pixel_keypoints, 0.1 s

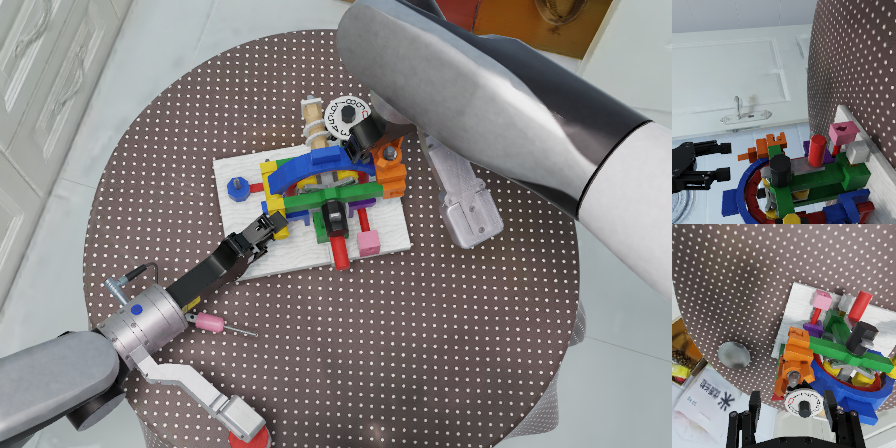R 57 -88 948, -1 19 98, -89 45 -10, 60. L -67 4 1004, 74 -58 34, -16 34 93, 16. Camera 1075, 0 -32 -95

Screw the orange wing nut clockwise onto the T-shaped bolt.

R567313502587340504521407499 L349607500437511493438502507
